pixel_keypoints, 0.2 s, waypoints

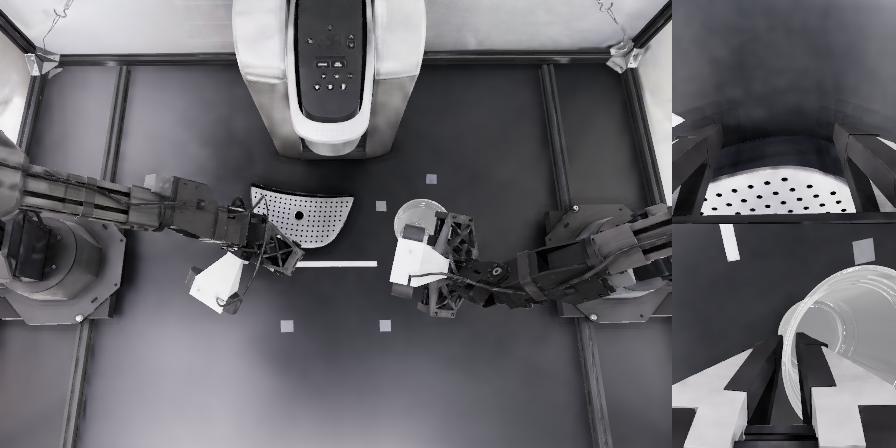R 135 46 720, -39 -12 91, 18 -98 -5, 8. L -117 32 787, 8 16 98, -85 -51 15, 61. Camera 785, -1 -28 -96

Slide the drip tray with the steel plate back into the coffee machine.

R632571517583557515586537515 L441496501436496501475529501
